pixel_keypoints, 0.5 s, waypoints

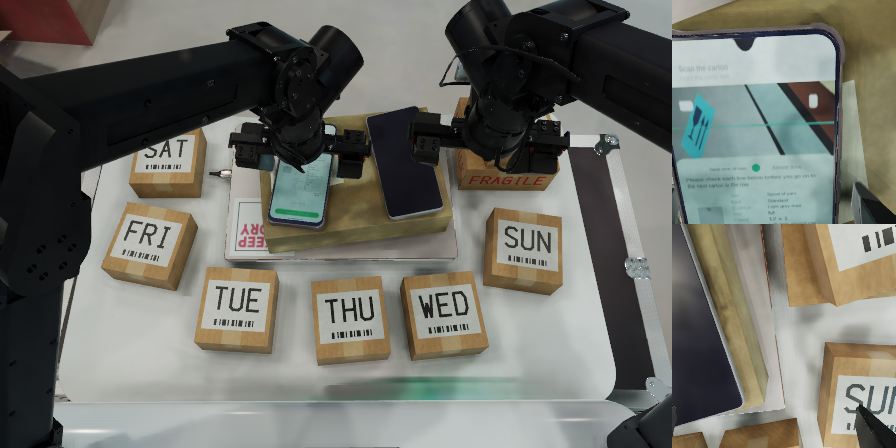R 166 -73 648, 1 26 97, 99 10 -4, 88. L -42 -75 716, 3 25 97, 99 10 -5, 86. Camera 704, 0 -42 -91

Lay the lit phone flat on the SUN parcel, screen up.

R662345500589404500681417500 L457350470508415475425402475
